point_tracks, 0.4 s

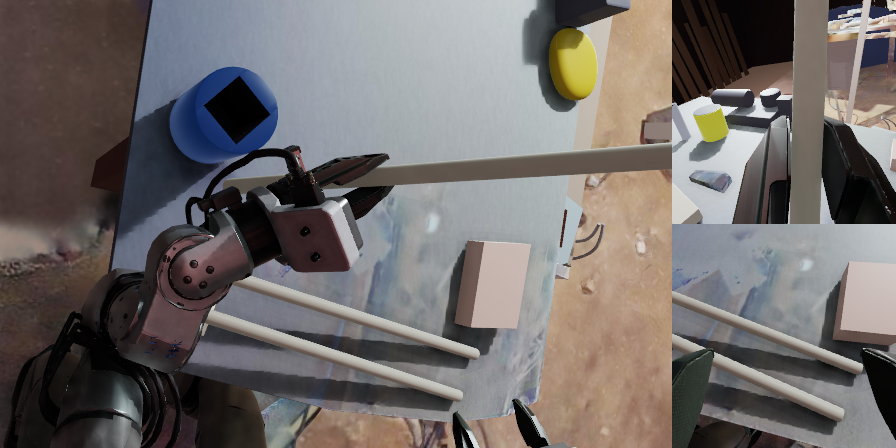R 177 220 793, -31 -81 50, 88 -4 48, 82. L 36 -41 565, 85 -41 32, 30 89 34, 15. Camera 789, 44 -1 -90
0: (536.7, 522.2, 0.733)
1: (454.3, 423.0, 0.769)
2: (522.6, 408.0, 0.818)
10: (249.8, 235.0, 0.526)
11: (386.5, 192.9, 0.571)
12: (374.4, 153.9, 0.559)

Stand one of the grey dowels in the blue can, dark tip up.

0: (536.7, 522.3, 0.733)
1: (454.3, 423.0, 0.769)
2: (522.5, 408.0, 0.818)
10: (188.5, 152.7, 0.514)
11: (331.9, 78.8, 0.515)
12: (317.9, 55.2, 0.511)
